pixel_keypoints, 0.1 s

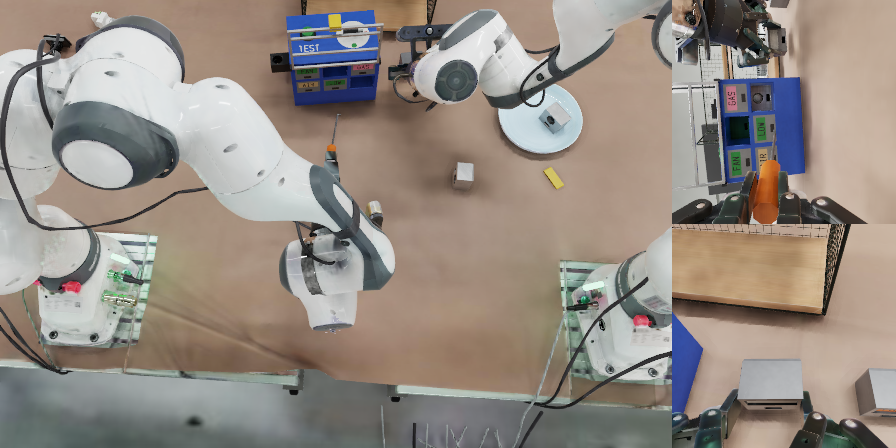R 174 -350 1213, -6 -34 94, 100 -8 3, 50. L -12 -125 1074, -1 -87 49, -2 49 87, 17. Camera 1061, 0 -34 -94

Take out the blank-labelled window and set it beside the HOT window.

R588277499565272500589270499 L495482499494410492494402506
